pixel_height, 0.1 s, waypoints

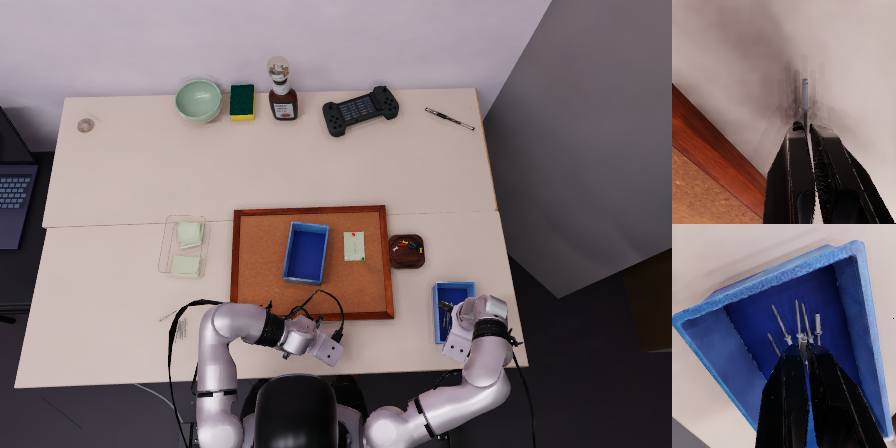R 286 1075 160, 0 100 0, -93 0 37, 4. L -64 1113 124, -2 100 -1, -48 -2 -88, 3. Camera 1130, 1 94 35, 100 -1 0

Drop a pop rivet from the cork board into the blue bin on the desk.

R455325043500512499514 L306342015500512499513
